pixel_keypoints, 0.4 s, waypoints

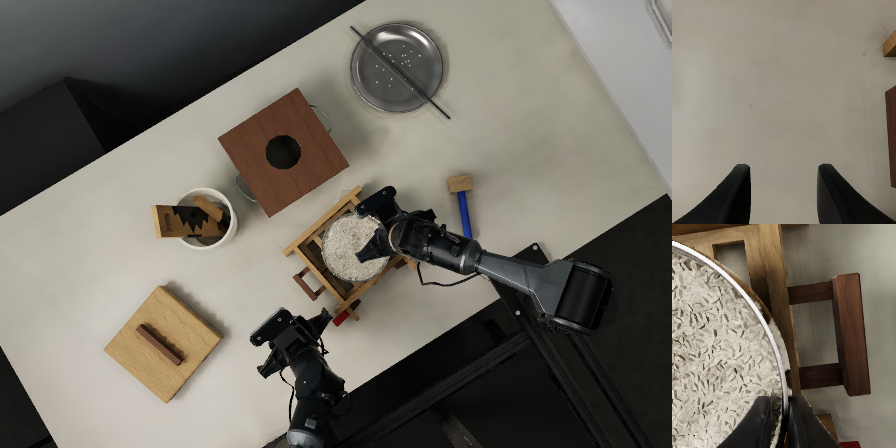R 99 19 1230, -14 -2 99, 85 -51 11, 8. L -98 194 1209, -33 -28 90, 75 -66 7, 30. Camera 1331, 0 -10 -100

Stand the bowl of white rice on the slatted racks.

R562519493538519493547511493 L467695500460637501438666500
